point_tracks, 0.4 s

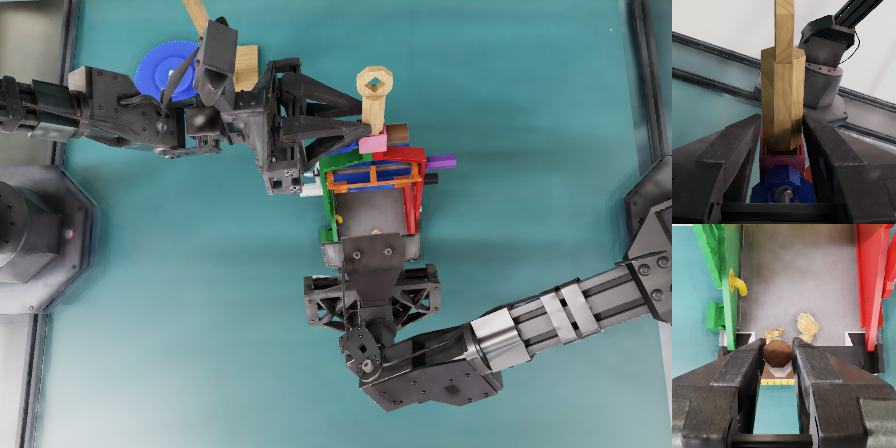R 38 38 729, -5 -54 84, 99 -10 -1, 13. L 25 -110 610, 100 -6 -6, 2 86 -52, 21. Camera 792, -5 -22 -97
0: (376.7, 318.7, 0.628)
1: (353.2, 255.4, 0.729)
2: (379.7, 252.7, 0.729)
10: (247.1, 126.5, 0.617)
11: (360.7, 134.1, 0.600)
12: (359.1, 104.2, 0.621)

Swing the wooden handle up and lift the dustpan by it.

0: (377.3, 303.7, 0.631)
1: (359.0, 242.1, 0.732)
2: (374.8, 240.5, 0.732)
10: (247.2, 126.6, 0.617)
11: (360.4, 126.2, 0.605)
12: (359.6, 111.7, 0.615)
